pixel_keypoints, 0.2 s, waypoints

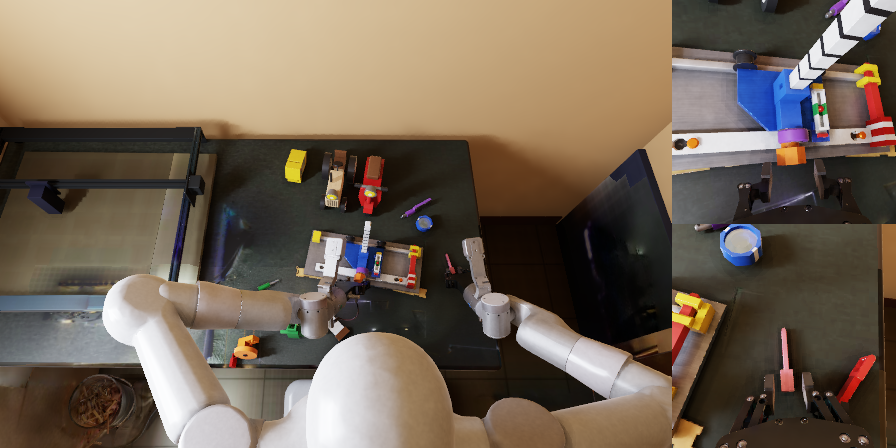R 329 134 1219, -10 -27 96, 98 -17 5, 26. L 52 154 1171, 38 -16 91, 92 2 -38, 41. Camera 1191, 0 -42 -91

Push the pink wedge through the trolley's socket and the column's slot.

R634598507607574506626569507 L502607500531587499508585501
